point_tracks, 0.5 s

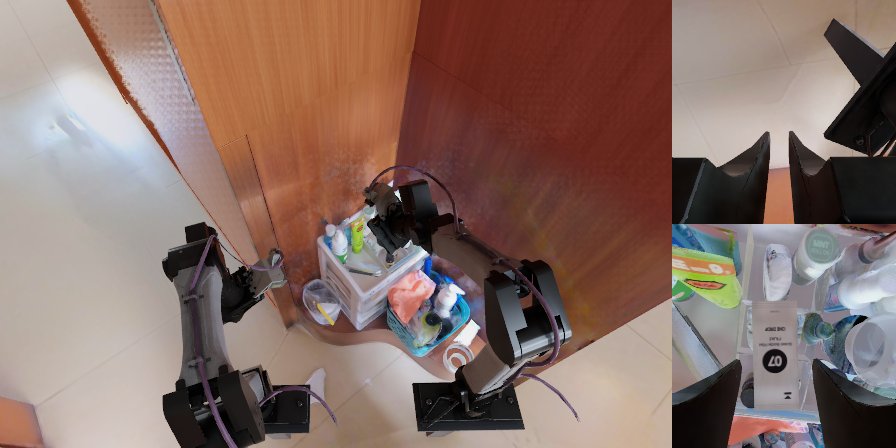R 130 27 972, -43 -4 90, 69 -66 30, 54. L -213 195 816, 25 46 85, 47 71 -52, 13. Camera 1160, -2 -57 -82
0: (415.3, 237.8, 0.864)
1: (377.1, 244.3, 0.961)
2: (395.6, 225.1, 0.983)
10: (206.9, 298.2, 0.713)
11: (239.6, 321.0, 0.807)
12: (234.5, 308.0, 0.824)

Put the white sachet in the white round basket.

0: (414.0, 239.0, 0.875)
1: (376.3, 246.7, 0.971)
2: (394.7, 227.5, 0.995)
10: (207.1, 298.1, 0.714)
11: (239.6, 320.8, 0.807)
12: (234.6, 308.3, 0.824)
